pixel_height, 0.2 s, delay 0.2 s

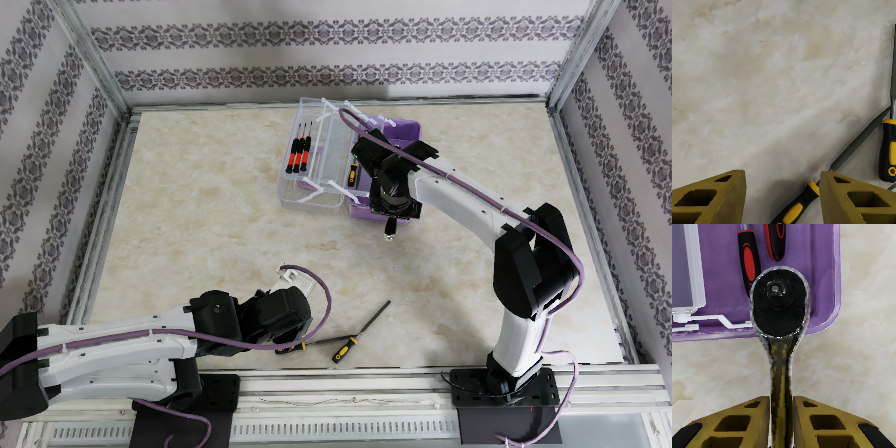R 106 833 508, 7 95 30, 98 -1 -22, 11. L -97 854 294, 31 83 46, 83 0 -55, 34. Camera 965, -2 87 49, 100 2 0

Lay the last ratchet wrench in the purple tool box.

R394180129499494508489 L316339085503501500501
